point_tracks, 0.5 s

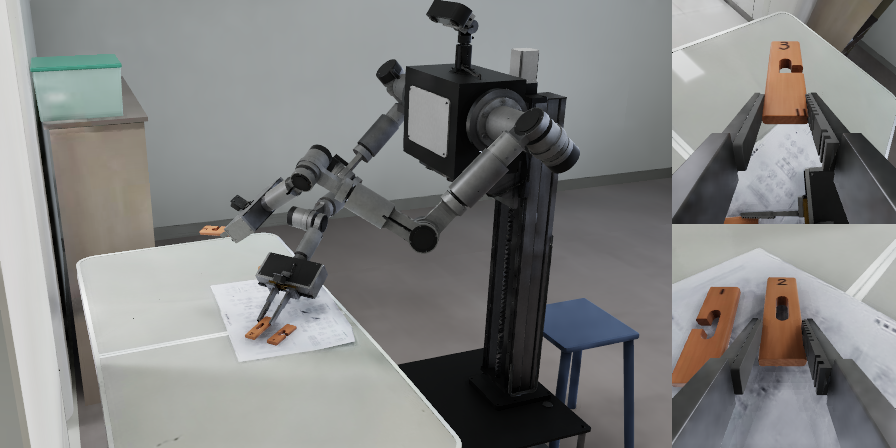R -166 227 1820, -41 75 -52, -88 -18 44, 27. L -251 14 1781, -60 34 73, 48 -58 66, 27. Camera 864, 0 -94 -34
0: (289.1, 279.5, 1.883)
1: (275.1, 321.0, 1.810)
2: (258.7, 316.5, 1.830)
10: (255.6, 212.1, 1.694)
11: (234.7, 224.3, 1.797)
12: (223.3, 236.0, 1.766)

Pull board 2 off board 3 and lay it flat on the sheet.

0: (289.3, 280.7, 1.884)
1: (278.0, 322.9, 1.806)
2: (256.1, 316.7, 1.834)
10: (255.6, 212.1, 1.694)
11: (231.5, 227.7, 1.788)
12: (226.6, 232.6, 1.775)
